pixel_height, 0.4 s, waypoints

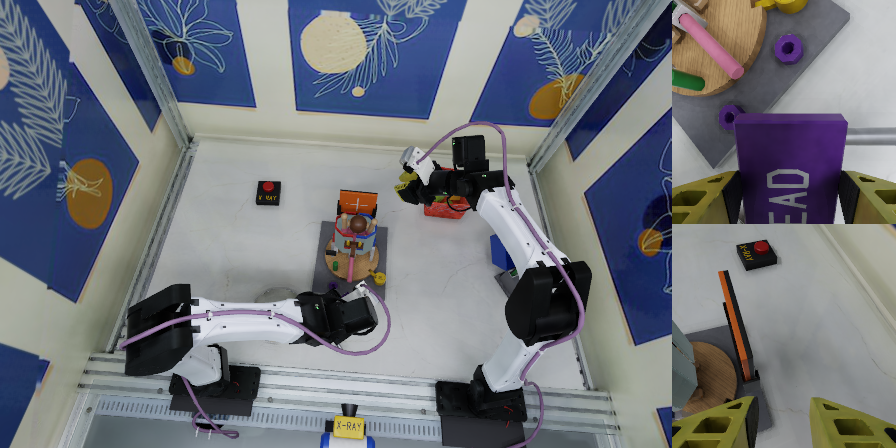R 173 717 554, -70 58 42, 44 -13 89, 25. L 34 859 287, 22 84 49, 59 29 -75, 49. Camera 946, 2 85 52, 100 -2 0

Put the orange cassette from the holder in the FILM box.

R381191207488476497501 L349298123541521498475
